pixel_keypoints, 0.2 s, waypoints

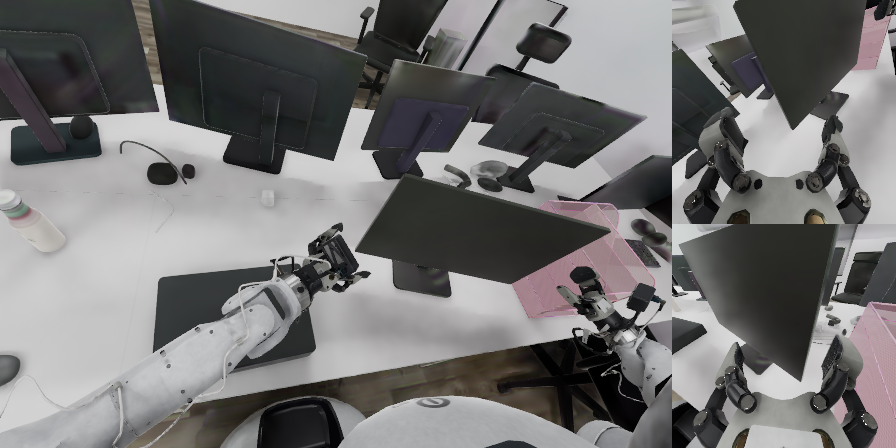R 609 136 751, -52 -80 31, 81 -33 49, 112. L 36 54 621, 72 -45 53, 54 84 -1, 107. Camera 807, 26 -54 -80

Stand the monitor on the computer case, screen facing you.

R767637515723591512741562507 L485563533542553511511485524
